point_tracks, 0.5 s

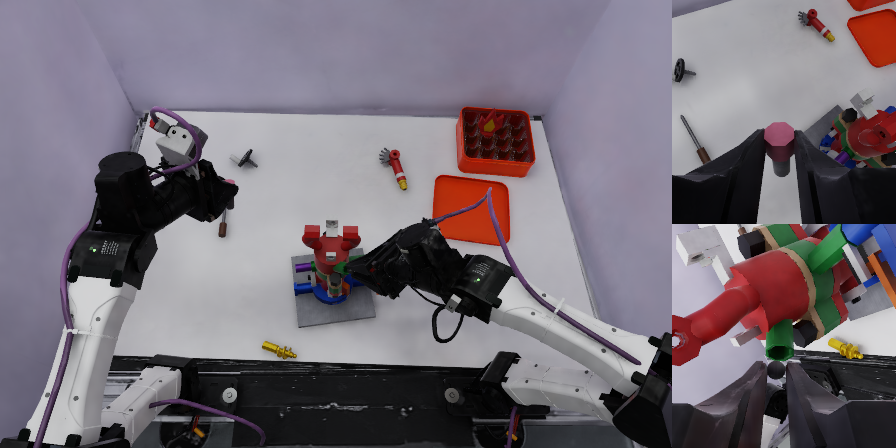R 38 81 833, -55 -13 82, 46 78 42, 13. L -185 -66 770, 54 -51 67, 84 36 -39, 20. Camera 965, 0 -51 -86
0: (401.0, 283.4, 0.734)
1: (353.1, 261.4, 0.826)
2: (360.9, 274.7, 0.840)
10: (171.3, 221.1, 0.689)
11: (235.4, 188.9, 0.762)
12: (217.9, 181.2, 0.777)

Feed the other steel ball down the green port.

0: (397.5, 282.5, 0.745)
1: (352.1, 263.1, 0.839)
2: (356.8, 271.1, 0.848)
10: (171.4, 221.3, 0.689)
11: (231.0, 187.0, 0.766)
12: (222.1, 183.1, 0.773)
